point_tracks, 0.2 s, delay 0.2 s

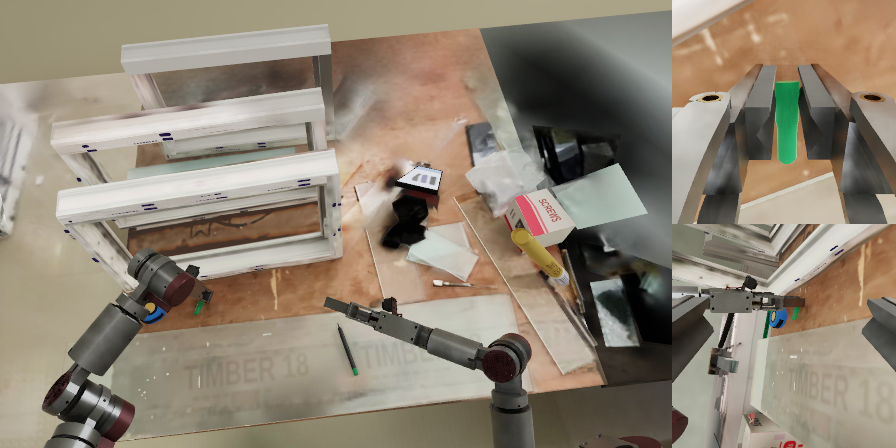R -1 171 1076, -83 -22 52, 44 31 84, 81. L -334 182 1282, 7 31 95, 96 25 -15, 12. Camera 1226, -2 -49 -87
0: (385.8, 323.6, 1.014)
1: (324.5, 301.0, 1.033)
2: (345.8, 309.6, 1.118)
10: (186.0, 287.6, 1.169)
11: (208.4, 298.6, 1.280)
12: (196.6, 295.1, 1.285)

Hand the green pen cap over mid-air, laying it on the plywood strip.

0: (386.3, 322.5, 1.014)
1: (324.9, 299.6, 1.033)
2: (346.7, 308.2, 1.119)
10: (186.4, 289.0, 1.173)
11: (206.9, 298.8, 1.285)
12: (199.6, 296.6, 1.288)
